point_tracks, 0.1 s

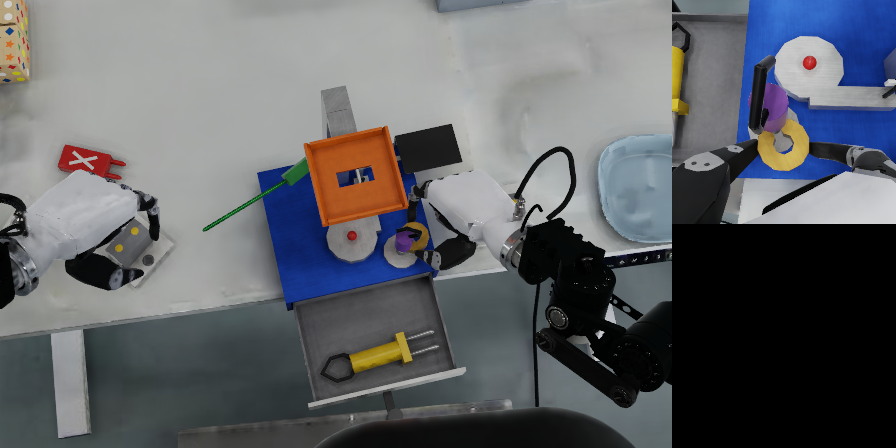R 95 15 1155, -62 37 70, -25 -93 27, 35, tips -15 117 192, -16 178 201, -26 128 150, -48 134 144, -69 139 137. L -200 31 1023, 60 45 67, 37 -89 27, 34, tips 57 127 193, 60 184 201, 60 136 146, 80 139 136, 101 145 128. Camera 1181, 0 -29 -96
0: (488.9, 197.3, 1.072)
1: (421.9, 257.9, 1.148)
2: (409.6, 215.1, 1.163)
3: (-0.015, 0.117, 0.192)
4: (-0.016, 0.178, 0.201)
5: (-0.026, 0.128, 0.150)
6: (-0.048, 0.134, 0.144)
7: (-0.069, 0.139, 0.137)
10: (56.5, 200.8, 0.943)
11: (157.2, 230.4, 1.030)
12: (135.6, 276.7, 1.015)
13: (0.057, 0.127, 0.193)
14: (0.060, 0.184, 0.201)
15: (0.060, 0.136, 0.146)
16: (0.080, 0.139, 0.136)
17: (0.101, 0.145, 0.128)

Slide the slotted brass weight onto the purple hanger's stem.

0: (486.0, 201.0, 1.071)
1: (416.9, 254.4, 1.149)
2: (408.6, 225.3, 1.159)
10: (56.4, 200.9, 0.943)
11: (157.7, 229.2, 1.030)
12: (135.0, 278.1, 1.015)
13: (0.057, 0.128, 0.193)
